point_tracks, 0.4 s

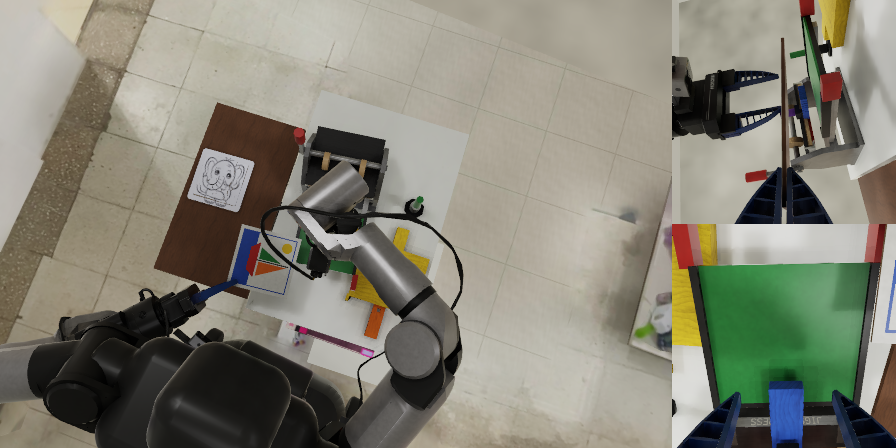R -11 4 1123, 1 17 98, -98 -21 4, 60. L -221 122 1127, 90 -42 8, -8 3 100, 3. Camera 1245, 0 -18 -98
0: (329.6, 215.1, 1.005)
1: (349.3, 230.1, 1.121)
2: (312.1, 222.0, 1.124)
10: (178.0, 306.9, 1.116)
11: (231.5, 281.5, 1.138)
12: (230.3, 282.3, 1.115)

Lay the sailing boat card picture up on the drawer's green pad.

0: (329.7, 215.2, 1.005)
1: (349.4, 230.1, 1.121)
2: (312.1, 222.0, 1.125)
10: (209.2, 309.9, 1.127)
11: (261.4, 284.2, 1.146)
12: (260.3, 284.1, 1.126)
